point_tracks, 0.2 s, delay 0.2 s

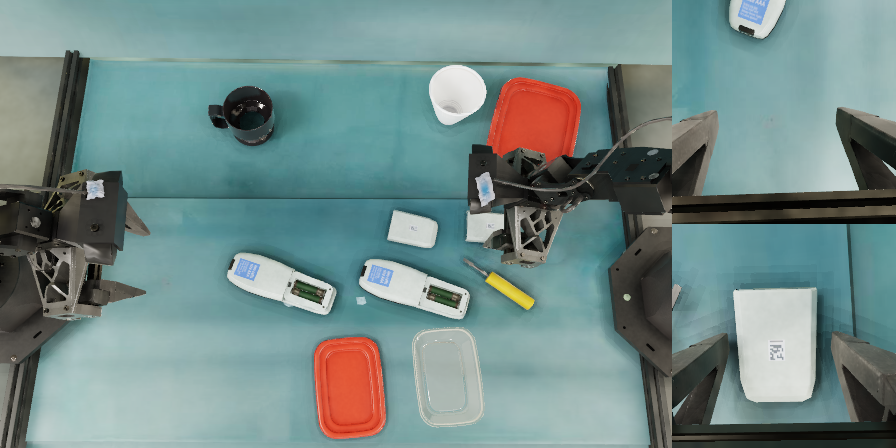R 221 0 856, -31 25 92, 10 -95 29, 58. L -230 44 695, 46 25 85, 2 96 -29, 66. Camera 835, 0 -29 -96
0: (541.8, 200.1, 0.746)
1: (488.9, 250.2, 0.844)
2: (490.1, 198.6, 0.867)
10: (49.3, 238.0, 0.593)
11: (136.2, 298.2, 0.683)
12: (141.8, 226.4, 0.708)

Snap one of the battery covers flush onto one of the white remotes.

0: (543.1, 200.9, 0.747)
1: (490.8, 231.9, 0.854)
2: (491.0, 218.6, 0.860)
10: (49.0, 238.0, 0.593)
11: (136.0, 298.3, 0.683)
12: (141.7, 226.1, 0.708)
